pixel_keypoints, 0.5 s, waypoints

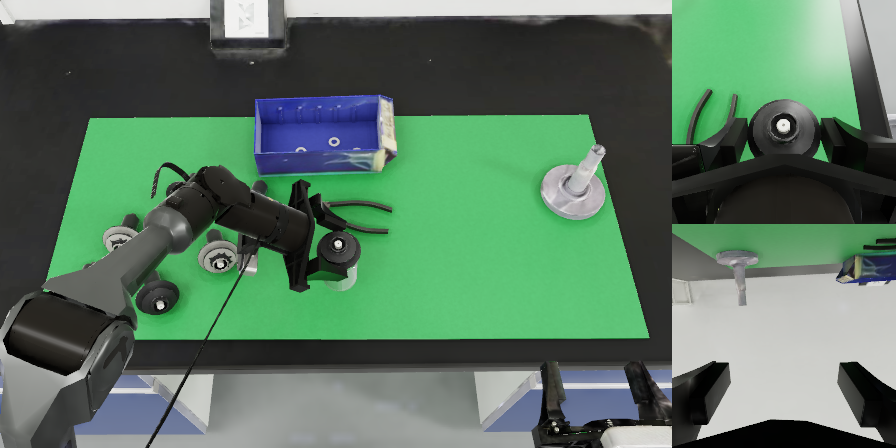R 296 173 671, -2 -82 58, -100 -1 -4, 85. L 1 36 848, 73 32 61, 1 88 -47, 65. Camera 849, -1 -50 -87

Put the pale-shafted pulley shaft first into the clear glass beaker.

L436499501501589494502495505
